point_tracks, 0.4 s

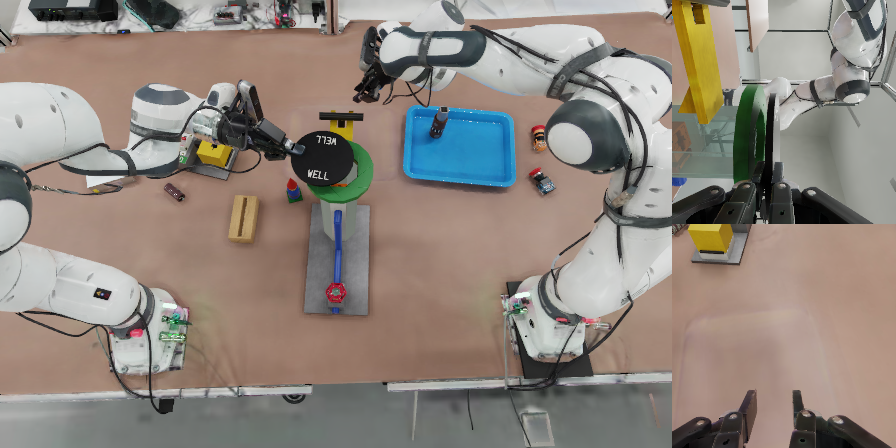R 65 -367 1158, -52 25 82, 13 -92 36, 30. L -79 -152 866, 93 34 -14, 0 -38 -93, 6. Camera 1120, -2 -37 -93
0: (385.6, 70.0, 1.060)
1: (358.3, 100.8, 1.149)
2: (360.2, 86.4, 1.167)
10: (247.0, 134.1, 0.883)
11: (297.7, 148.2, 0.854)
12: (298.8, 154.9, 0.878)

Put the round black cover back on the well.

0: (386.4, 69.9, 1.058)
1: (358.9, 100.8, 1.147)
2: (360.8, 86.4, 1.165)
10: (248.0, 137.0, 0.896)
11: (298.0, 151.9, 0.869)
12: (298.9, 156.9, 0.888)
